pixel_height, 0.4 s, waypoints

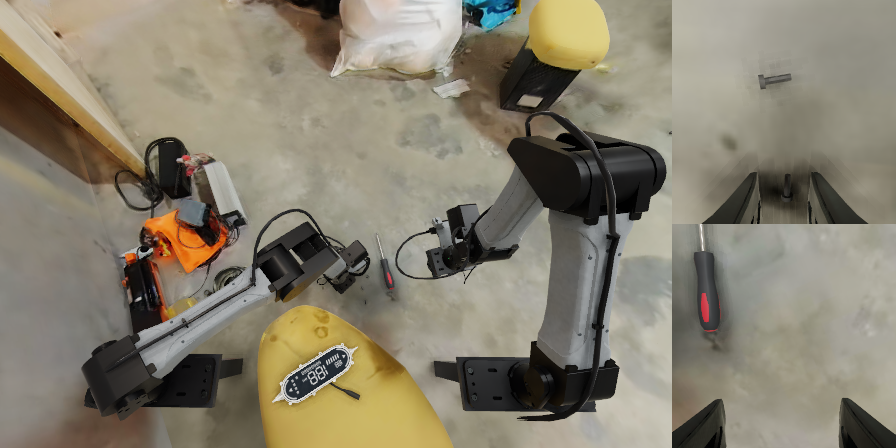R 276 775 213, -4 99 14, 98 1 21, 57. L 6 983 214, 6 100 6, 66 0 -75, 25. Camera 997, 0 92 39, 100 0 0

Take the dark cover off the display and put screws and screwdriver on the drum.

R440263221500500500501 L339280009499500500495
